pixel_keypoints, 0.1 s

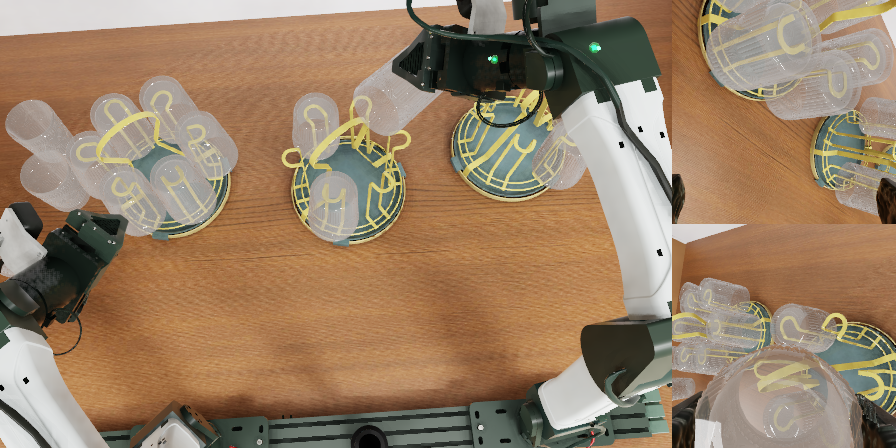R 101 -183 671, -61 -14 78, 79 -1 62, 67. L -294 31 708, 21 -36 91, 59 -70 -41, 93. Camera 903, -2 -34 -94

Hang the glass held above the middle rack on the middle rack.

R661258504570273537599276492 L185622494267511513217606491
